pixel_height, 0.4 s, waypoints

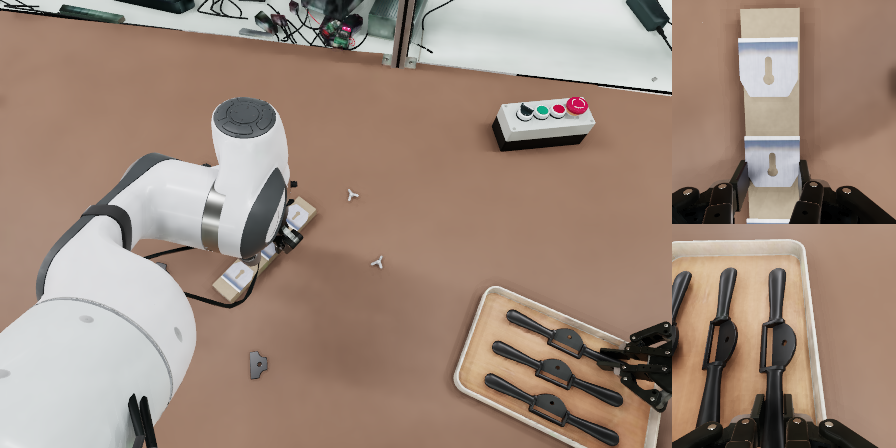R 436 750 140, -51 82 26, 46 0 89, 19. L -120 745 353, -5 100 4, -78 -6 63, 44. Camera 771, 0 89 46, 100 0 0

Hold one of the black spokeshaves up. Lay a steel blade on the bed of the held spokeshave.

R615353061500500500481 L269232055501516500461
